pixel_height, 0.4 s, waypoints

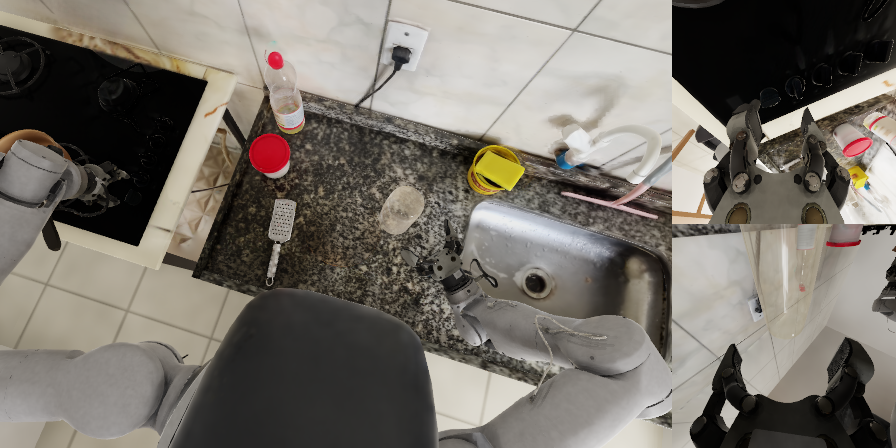R 203 802 170, -54 -12 83, -84 -1 -54, 121. L -533 805 289, 0 96 27, 55 -22 80, 52. Camera 943, 0 97 23, 100 0 0

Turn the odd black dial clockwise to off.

R422232141500500500500 L119191127508491505499
